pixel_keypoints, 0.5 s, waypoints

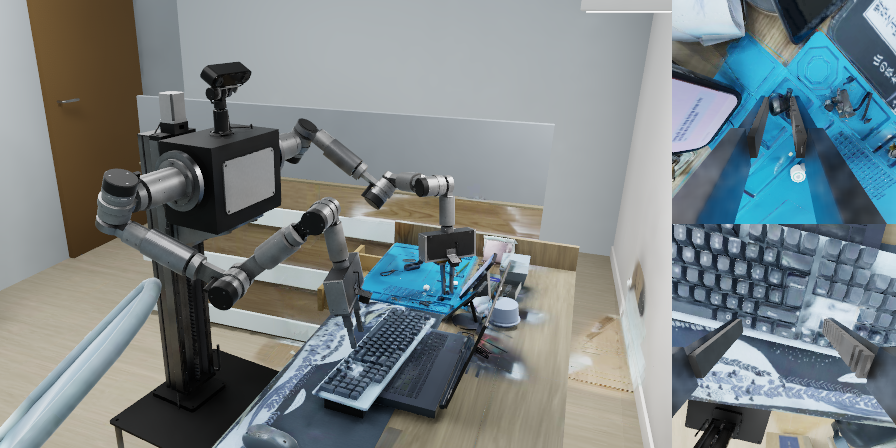R 48 255 1361, 21 93 29, -25 34 -91, 67. L 323 189 1711, 5 98 22, -95 11 -29, 17. Base. Camera 809, 0 -94 -34

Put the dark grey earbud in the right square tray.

R510595500524650502516680498 L609545499606606500614604498 B500500500
